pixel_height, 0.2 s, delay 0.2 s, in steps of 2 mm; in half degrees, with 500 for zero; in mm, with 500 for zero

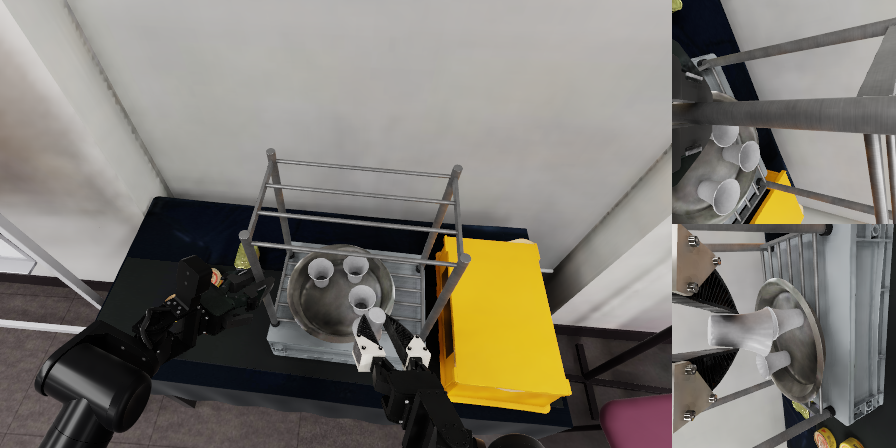R 77 727 277, -19 56 81, -97 -24 -6, 40. L -149 702 361, 55 47 69, 78 0 -63, 18. Camera 1051, 0 82 58, 100 0 0

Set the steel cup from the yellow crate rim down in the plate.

R364317157504500493460 L264278174500500500482
